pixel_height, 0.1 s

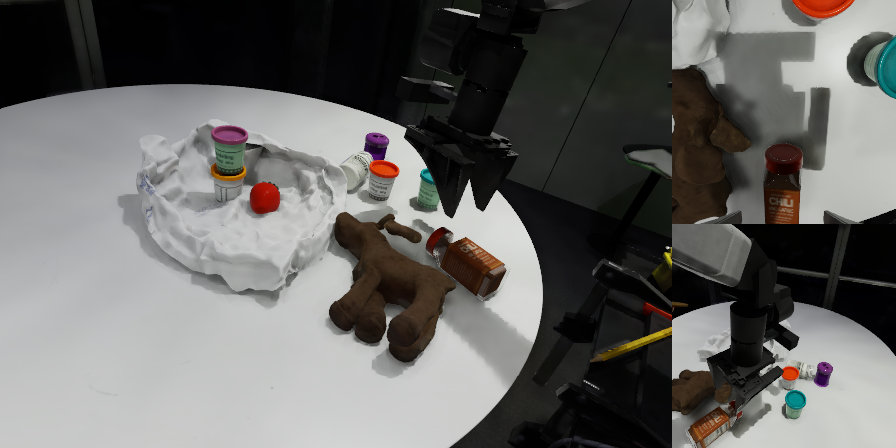R 214 267 469, -11 99 -8, 79 14 60, 70. Camera 360, 8 56 82, 99 -14 0

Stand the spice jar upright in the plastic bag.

R458216073500498499501
